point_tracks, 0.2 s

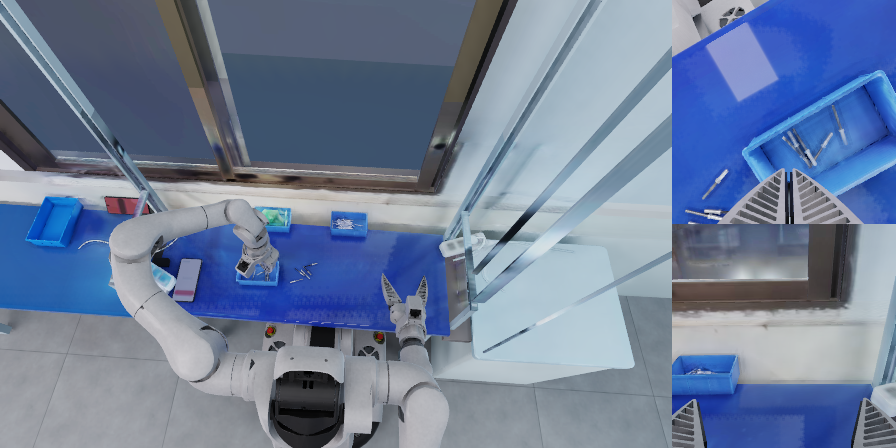R 216 175 1286, 3 -64 77, 100 5 1, 119. L -238 157 1408, -1 44 90, -85 -48 23, 2. Camera 1415, 1 -46 -89
0: (407.6, 308.6, 1.194)
1: (381.7, 277.5, 1.286)
2: (425.1, 279.8, 1.287)
10: (262.7, 256.1, 1.300)
11: (265.5, 267.2, 1.411)
12: (270.6, 270.4, 1.405)

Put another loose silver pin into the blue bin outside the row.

10: (250.7, 254.6, 1.303)
11: (255.1, 265.9, 1.413)
12: (258.4, 270.0, 1.406)
